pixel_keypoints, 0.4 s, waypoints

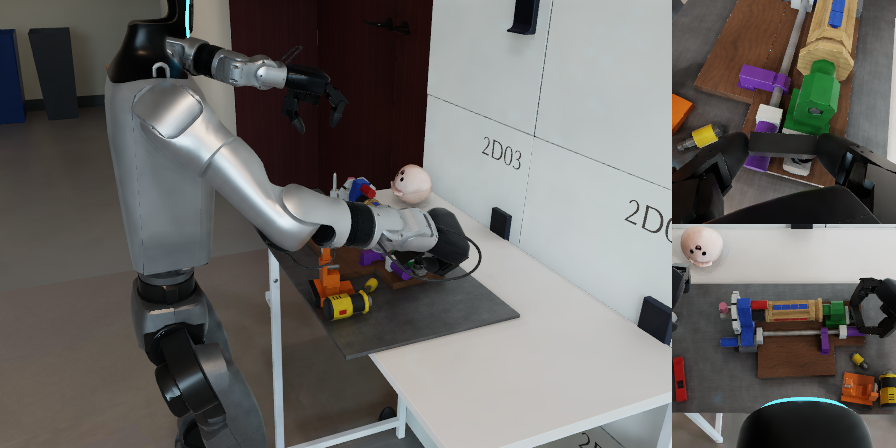R 127 45 1027, -40 40 83, 78 -32 53, 46, tips -17 57 129, -18 113 126, -50 44 59. L -35 -196 1230, 16 90 41, 98 -19 4, 50, tips 13 53 125, 14 112 132, 46 41 54. Camera 514, 1 -92 -40

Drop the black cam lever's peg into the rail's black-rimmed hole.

R616500501572547513581540490i500500500m500500500 L472262500501348500464357500t500501500i500499500m500500500
